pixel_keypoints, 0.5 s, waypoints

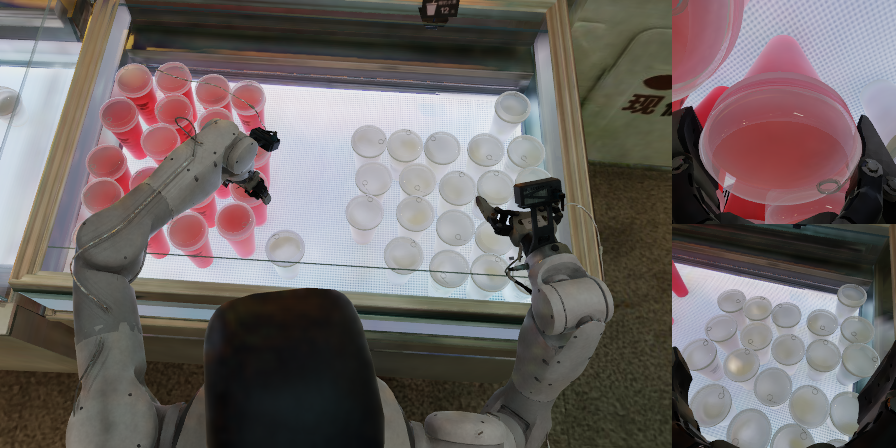R 319 -62 988, -18 -78 60, 98 -18 7, 126. L -204 -80 1302, 5 30 95, 83 52 -21, 102. Camera 1331, 1 -39 -92

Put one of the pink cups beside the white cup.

L404417490431463492399433489
